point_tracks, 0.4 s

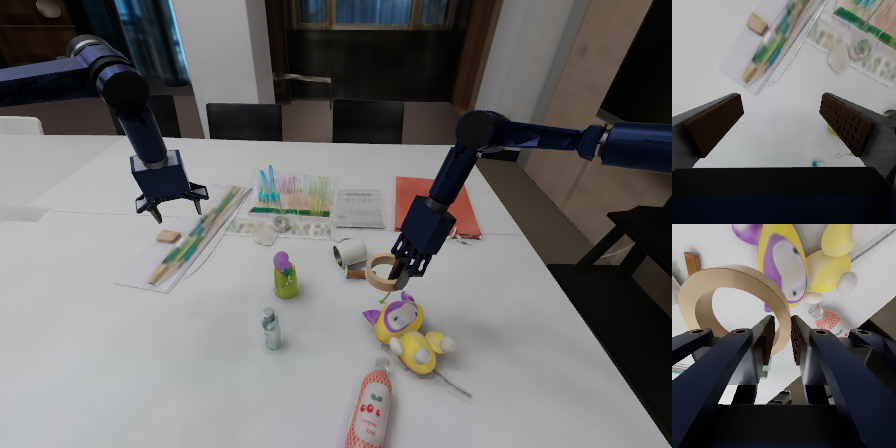R 130 118 677, -30 83 47, 34 56 -76, 16. L -354 -20 726, -16 53 83, 91 -24 33, 75. Base. Camera 688, 0 -80 -60
0: (421.9, 233.4, 0.620)
1: (393.4, 273.8, 0.691)
2: (401.7, 285.6, 0.663)
10: (165.2, 181.7, 0.626)
11: (202.2, 210.7, 0.742)
12: (157.2, 220.3, 0.710)
base: (0.000, 0.000, 0.000)

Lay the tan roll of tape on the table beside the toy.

0: (410.1, 230.4, 0.602)
1: (383.2, 273.6, 0.669)
2: (390.7, 283.8, 0.646)
10: (165.2, 181.8, 0.626)
11: (202.3, 210.7, 0.742)
12: (157.1, 220.4, 0.710)
base: (0.000, 0.000, 0.005)
